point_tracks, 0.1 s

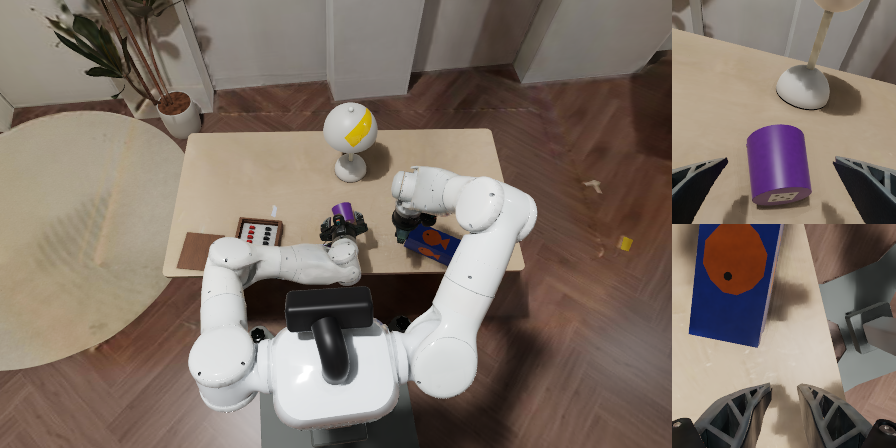R 200 30 1250, 1 47 88, -27 85 -46, 26. L 22 -20 1329, 0 -53 85, 97 -21 -13, 78. Camera 1251, 0 -47 -88
0: (407.2, 214.3, 1.144)
1: (402.9, 227.3, 1.260)
2: (400.0, 240.3, 1.239)
10: (343.5, 238.8, 1.228)
11: (357.5, 214.8, 1.323)
12: (328.3, 221.2, 1.336)

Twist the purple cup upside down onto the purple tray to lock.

0: (407.2, 214.2, 1.144)
1: (402.9, 227.3, 1.260)
2: (400.0, 240.2, 1.239)
10: (351.3, 240.2, 1.250)
11: (359.9, 215.1, 1.347)
12: (331.0, 222.1, 1.348)
